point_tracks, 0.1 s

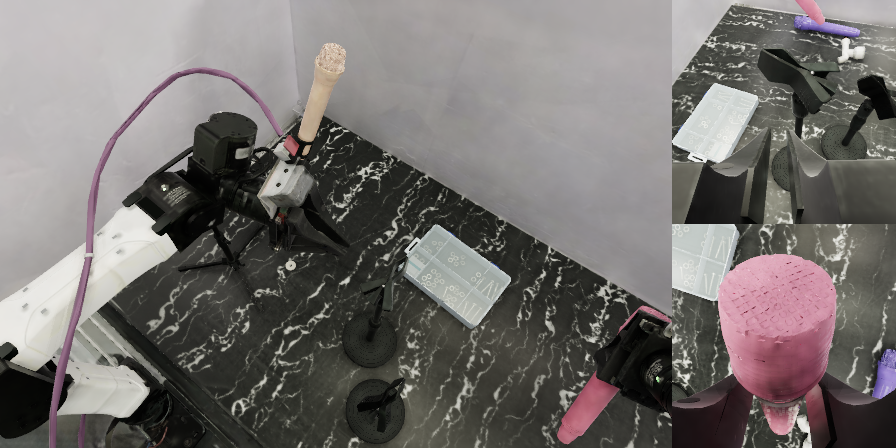R 388 186 560, 24 -18 95, 91 40 -15, 35. L 5 28 566, 92 38 -5, -37 83 -43, 12. Camera 853, 0 -49 -87
0: (664.5, 414.0, 0.446)
1: (598.1, 350.4, 0.564)
2: (638.7, 368.4, 0.556)
10: (260.7, 211.4, 0.572)
11: (335.3, 254.1, 0.559)
12: (343.6, 234.8, 0.573)

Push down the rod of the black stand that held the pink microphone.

0: (680.4, 425.5, 0.456)
1: (620.6, 376.2, 0.575)
2: (634.9, 383.2, 0.571)
10: (269.5, 201.7, 0.561)
11: (343.0, 248.6, 0.543)
12: (351.0, 234.1, 0.554)
